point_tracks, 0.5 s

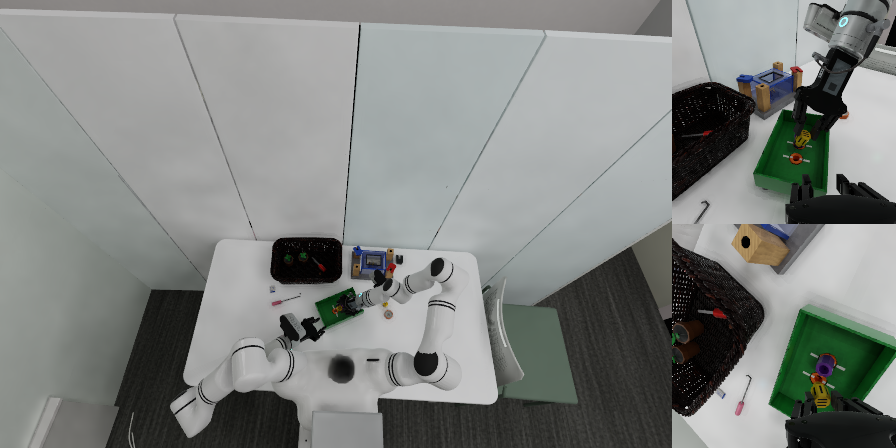R 20 331 1394, -53 35 77, 59 81 4, 20. L -62 383 1340, 61 -12 78, 63 68 -38, 29. Camera 1462, 1 -50 -86
0: (358.5, 302.2, 1.301)
1: (338.0, 303.6, 1.393)
2: (344.0, 311.6, 1.395)
10: (298.0, 336.3, 1.246)
11: (323.8, 329.6, 1.330)
12: (315.9, 319.6, 1.349)

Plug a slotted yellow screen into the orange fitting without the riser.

0: (355.4, 301.7, 1.314)
1: (336.7, 306.3, 1.405)
2: (339.6, 310.4, 1.405)
10: (298.0, 336.3, 1.246)
11: (323.7, 329.5, 1.330)
12: (316.0, 319.6, 1.349)
